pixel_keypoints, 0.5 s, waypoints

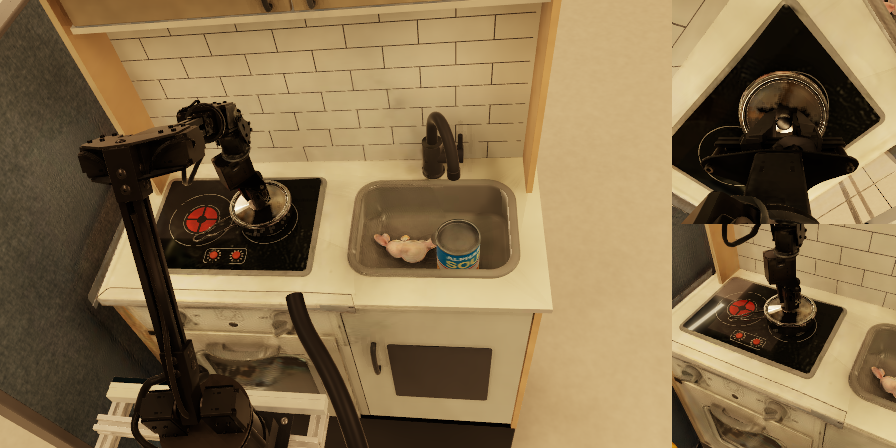R -122 -42 913, 16 62 77, 62 55 -57, 17. Camera 715, -15 -62 -77

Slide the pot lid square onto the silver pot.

R398377502415453501426469504
